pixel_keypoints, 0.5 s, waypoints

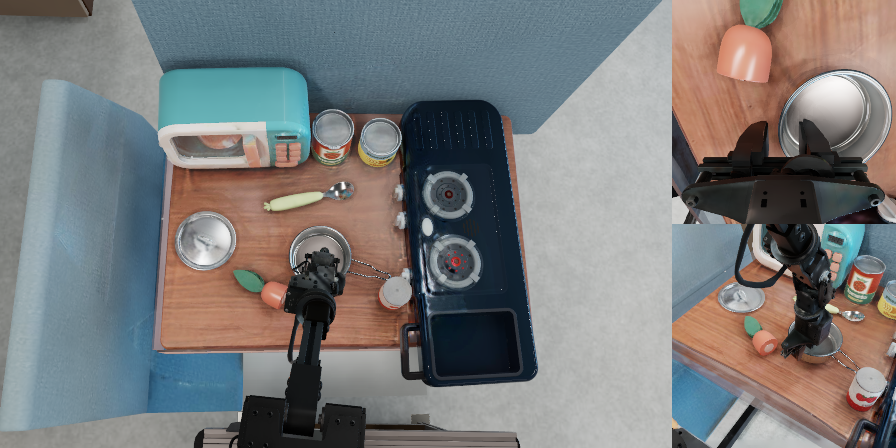R -28 92 880, -4 16 99, 18 -97 16, 24. Camera 911, 6 -26 -96

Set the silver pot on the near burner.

R483584518479611516483574515
